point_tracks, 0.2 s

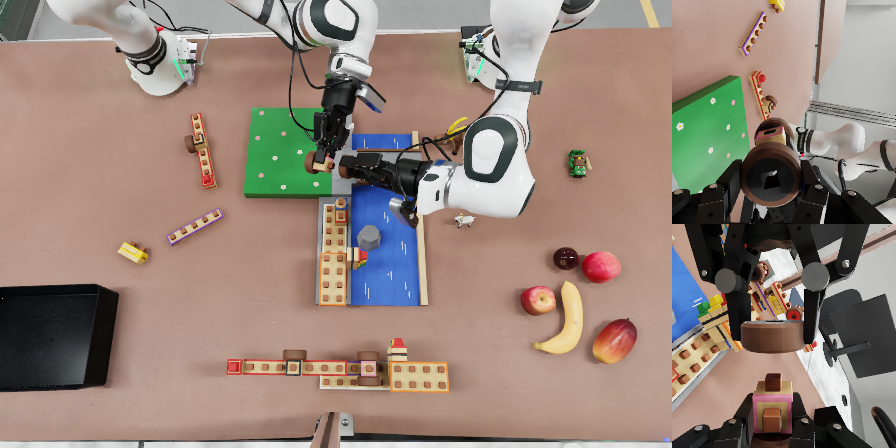R -26 -144 902, -24 97 4, -44 -7 -89, 32. L 29 -123 870, -86 -22 47, -39 -32 -86, 52. Camera 1047, -2 -33 -94
0: (337.1, 107.6, 0.897)
1: (329.6, 162.3, 0.925)
2: (318.8, 157.4, 0.879)
10: (401.1, 176.4, 0.814)
11: (343.4, 159.6, 0.839)
12: (355.3, 174.2, 0.901)

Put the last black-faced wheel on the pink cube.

0: (335.7, 106.4, 0.895)
1: (325.0, 159.9, 0.909)
2: (320.8, 157.9, 0.891)
10: (400.7, 177.9, 0.813)
11: (346.5, 165.4, 0.856)
12: (351.8, 171.7, 0.883)
